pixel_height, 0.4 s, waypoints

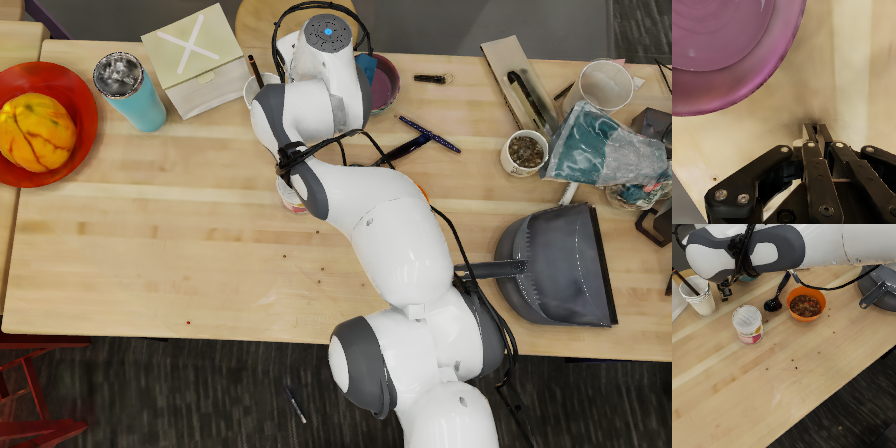R -65 1116 473, -16 99 4, -25 0 -97, 7. Camera 1130, 0 98 22, 100 0 0

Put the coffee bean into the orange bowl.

R314117065500500500493
